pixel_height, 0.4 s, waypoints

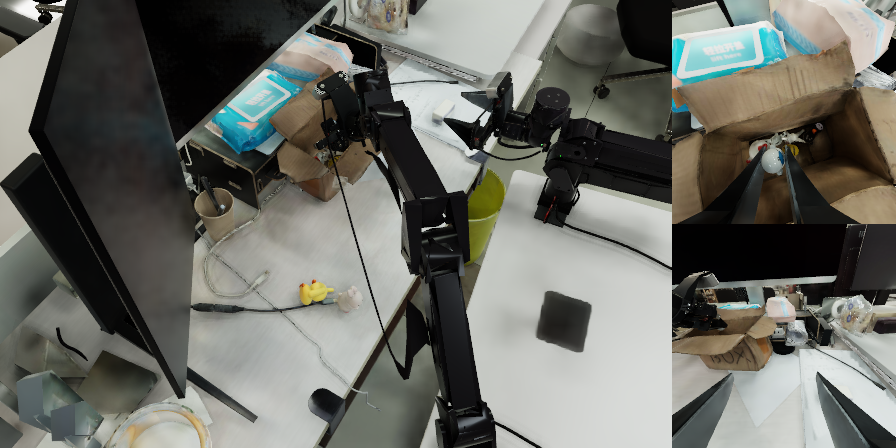R 255 836 913, -87 9 49, 49 4 87, 87. L -6 845 860, -48 66 58, 77 1 63, 21. Camera 990, 0 81 59, 100 0 0

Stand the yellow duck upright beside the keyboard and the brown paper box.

R459108153 L333129146500500500529
